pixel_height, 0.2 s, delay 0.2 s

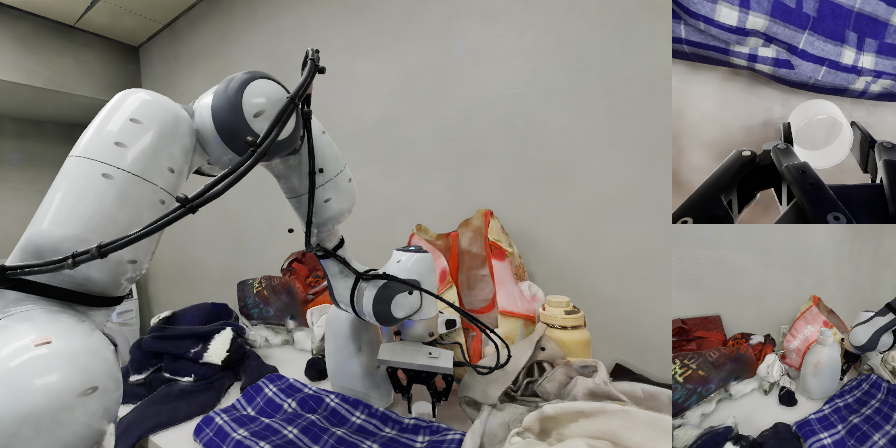R 156 423 717, 3 100 10, -92 -1 40, 46. Camera 445, 0 3 100, 100 6 0

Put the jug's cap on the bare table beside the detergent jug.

R423408024500500499514
